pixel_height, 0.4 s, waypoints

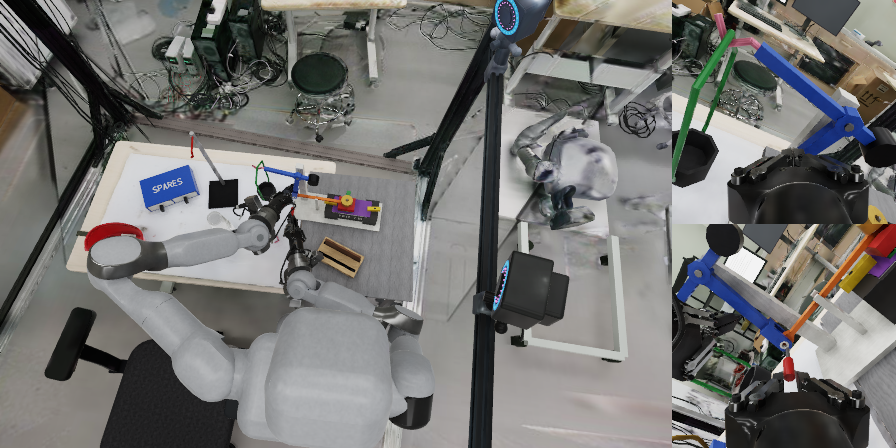R -152 1175 489, -19 24 95, 57 82 -9, 14. L -143 1092 571, 32 47 82, 86 -50 -5, 0. Camera 1294, 1 93 36, 100 -1 0

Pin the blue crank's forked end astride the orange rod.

R291213119500500500486 L292185203500500500501
